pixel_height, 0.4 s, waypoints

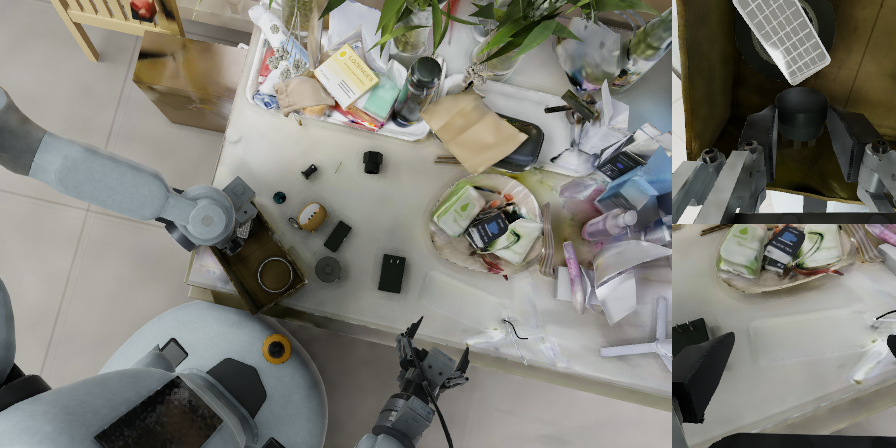R 198 1080 -67, 46 59 66, 83 -2 -56, 98. L -230 1174 115, -4 100 -5, 71 0 -70, 33. Camera 1220, -1 99 13, 100 1 0

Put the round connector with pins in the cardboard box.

L230242029500499501467
